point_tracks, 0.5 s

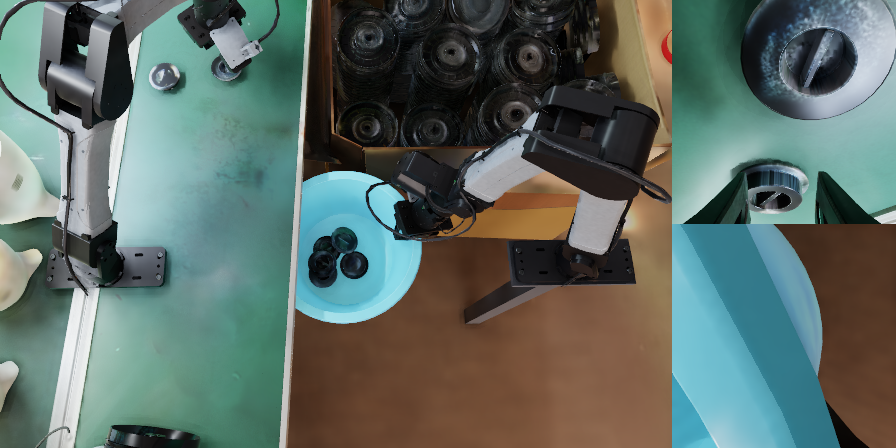R 127 17 1048, -37 38 85, 89 -12 45, 17. L -229 -354 1024, -18 7 98, -76 63 -19, 35. Camera 924, 0 -29 -96
0: (434.9, 207.5, 0.946)
1: (393.9, 234.2, 1.040)
2: (410.0, 231.7, 1.056)
10: (211.1, 5.9, 0.907)
11: (202.2, 43.9, 1.019)
12: (225.4, 27.5, 1.030)

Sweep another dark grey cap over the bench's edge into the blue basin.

0: (434.8, 207.5, 0.946)
1: (397.5, 233.5, 1.043)
2: (406.2, 232.2, 1.052)
10: (216.0, 24.7, 0.931)
11: (206.9, 60.5, 1.043)
12: (229.4, 44.6, 1.054)
